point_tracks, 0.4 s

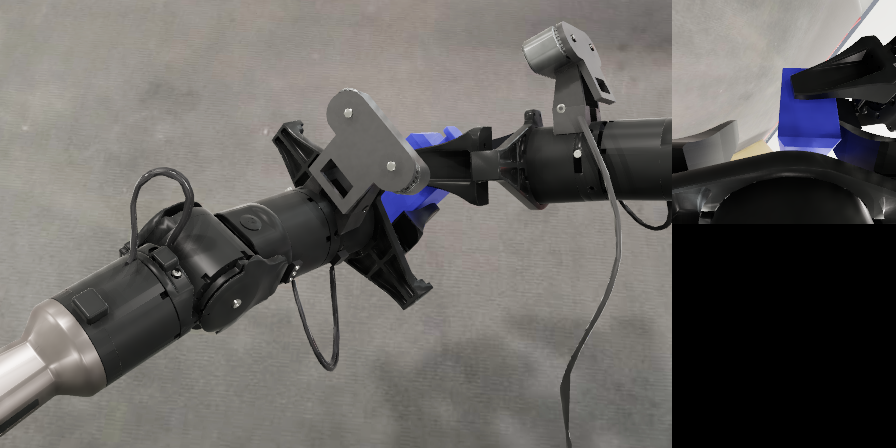R 87 -48 646, -84 4 55, -54 12 -83, 85. L 53 -26 648, 61 -24 76, -59 -77 24, 46. Camera 803, 0 -47 -88
0: (595.6, 151.0, 0.581)
1: (470.3, 160.3, 0.690)
2: (414.2, 167.7, 0.603)
10: (306.9, 227.8, 0.557)
11: (377.5, 161.4, 0.656)
12: (427.4, 223.3, 0.640)

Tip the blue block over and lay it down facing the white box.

0: (680.9, 178.7, 0.548)
1: (556.9, 167.7, 0.668)
2: (487.8, 192.9, 0.593)
10: (241.6, 193.6, 0.564)
11: (303.6, 182.5, 0.677)
12: (320.5, 197.9, 0.672)
